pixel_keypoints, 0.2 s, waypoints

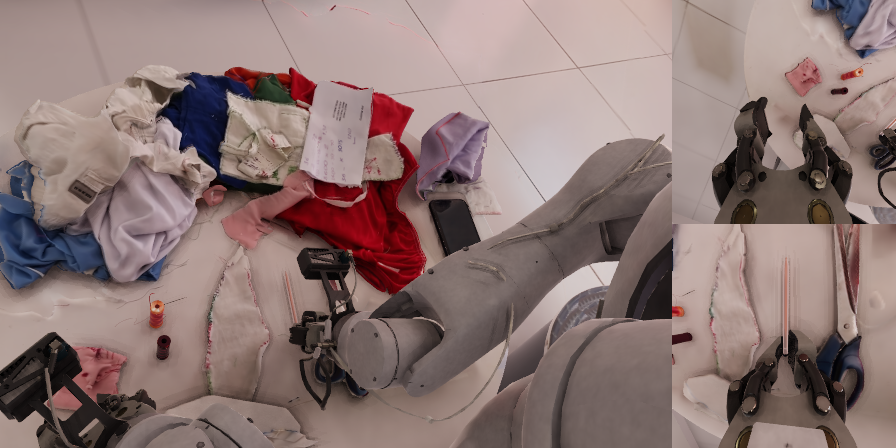R -54 159 868, -52 4 85, 85 5 52, 6. L -257 202 589, -67 6 74, 58 -58 57, 40. Camera 822, 28 -51 -81

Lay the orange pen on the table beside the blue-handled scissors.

R505675502458660504470660500 L298835500276760502224833498
